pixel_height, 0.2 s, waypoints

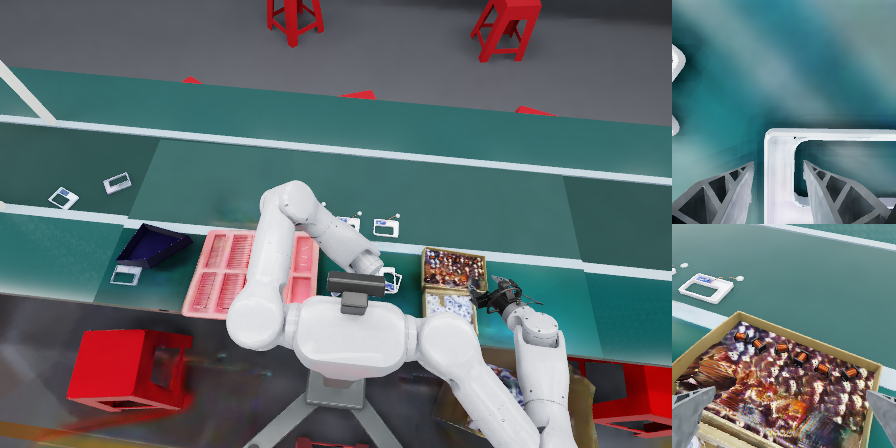R 479 1087 359, -21 59 78, 96 -1 27, 82. L 97 1250 392, 0 100 0, -78 0 -63, 27. Camera 1266, 2 89 46, 100 -2 0

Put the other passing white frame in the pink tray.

L356286014500499500473
